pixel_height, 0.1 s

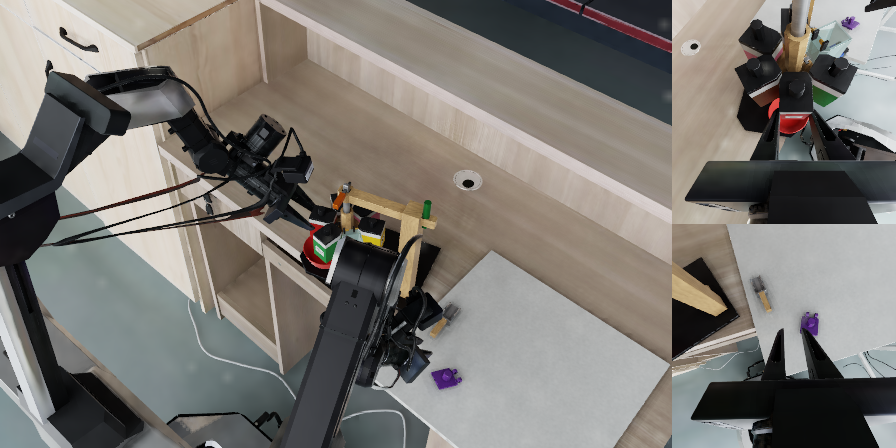R 144 985 586, 63 67 40, 52 2 -85, 21. L -44 943 837, 76 60 -23, -29 0 -96, 34. Camera 1073, 0 75 66, 100 0 0

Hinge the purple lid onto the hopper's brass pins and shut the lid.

R428356080498508501501 L312218130500500500466
